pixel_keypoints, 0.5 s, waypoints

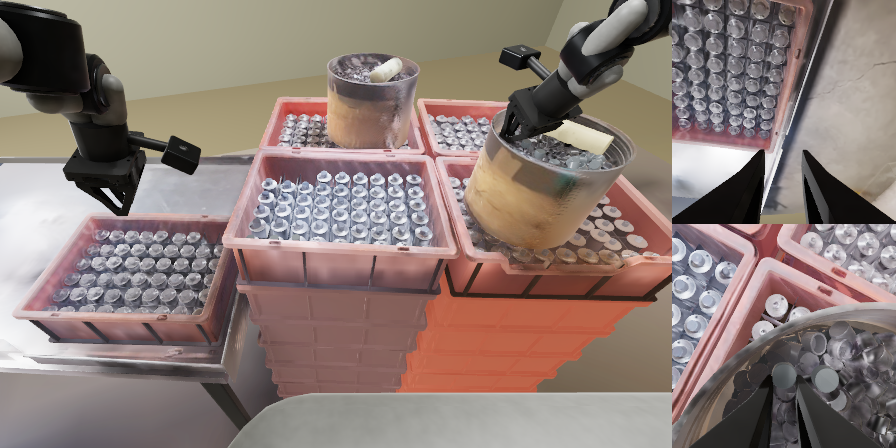R 302 -153 581, -19 33 93, 91 -30 30, 14. L -309 -30 481, -20 72 67, 18 70 -69, 23. Base. Camera 1432, 0 -70 -71

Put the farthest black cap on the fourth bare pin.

R735277465670358472681352470 L267358500286482504293457497 B500500500
